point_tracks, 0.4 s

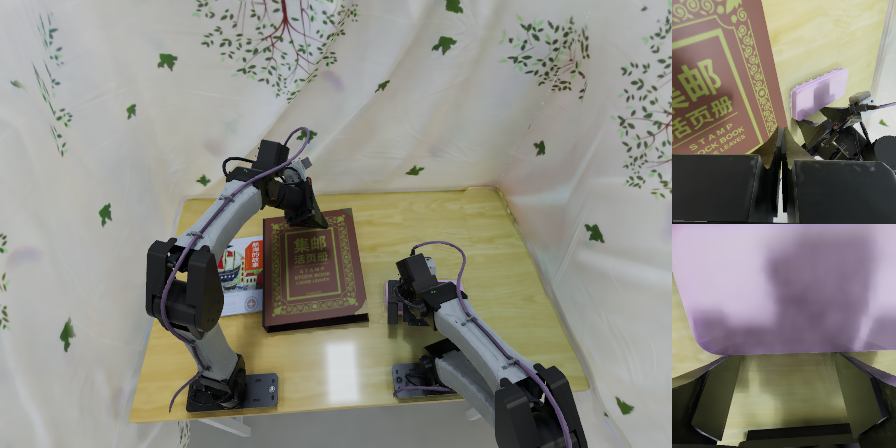R 192 231 913, 6 20 98, 100 3 -6, 86. L -31 -3 885, 66 19 73, 75 -29 -60, 0. Camera 908, -3 -56 -83
0: (422.0, 320.1, 0.796)
1: (392.1, 316.5, 0.916)
2: (435.5, 318.4, 0.910)
10: (285.2, 212.0, 0.797)
11: (326.2, 221.4, 0.879)
12: (320.2, 223.9, 0.891)

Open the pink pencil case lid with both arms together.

0: (409.4, 290.3, 0.826)
1: (388.9, 283.2, 0.954)
2: (429.5, 297.9, 0.930)
